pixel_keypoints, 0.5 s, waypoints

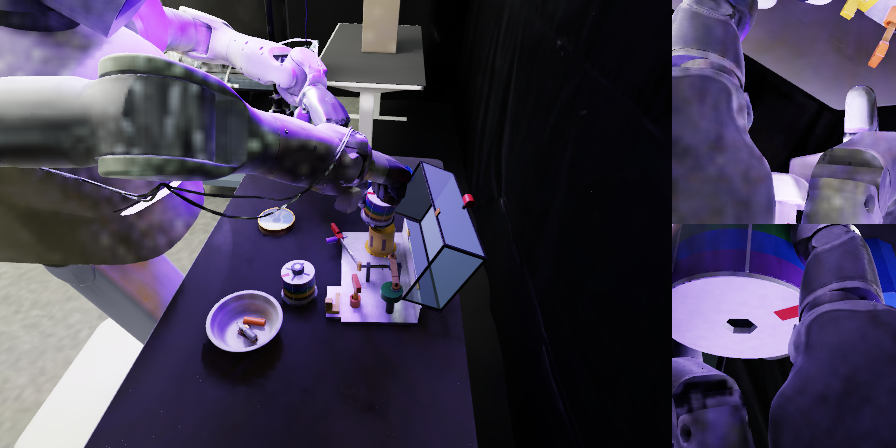R 98 -46 862, 13 64 75, -97 23 -2, 68, tips -57 -54 197, -57 -139 202, -27 -77 97, -7 -80 92, 12 -87 82. L -54 -132 887, -24 96 16, 91 28 -30, 59, tips -53 59 191, -53 134 198, -27 81 97, -7 82 90, 12 88 79. Camera 653, 0 -78 -63

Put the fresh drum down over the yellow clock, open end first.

R538408528564468510534484512 L488328500493417499458403501
